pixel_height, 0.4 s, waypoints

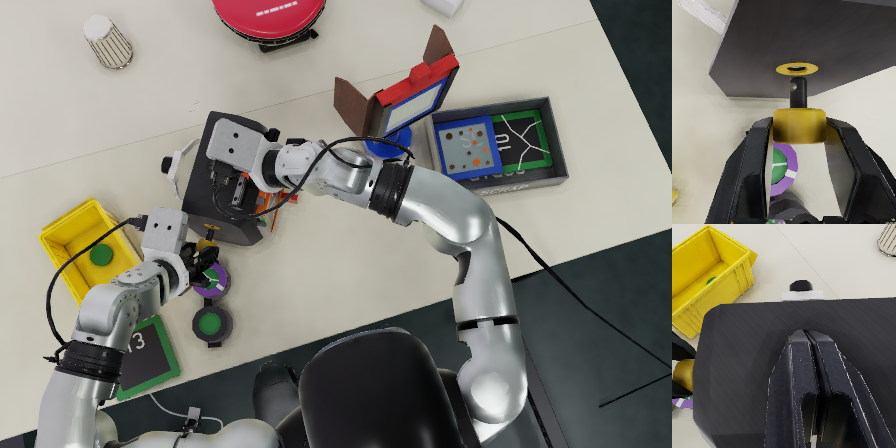R -163 761 265, -82 53 20, 24 0 97, 0. L -191 840 166, 33 79 51, 94 -25 -22, 28. Camera 955, 0 97 24, 100 0 0

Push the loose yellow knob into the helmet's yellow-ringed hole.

R222171181498500495500 L206245115500500500472
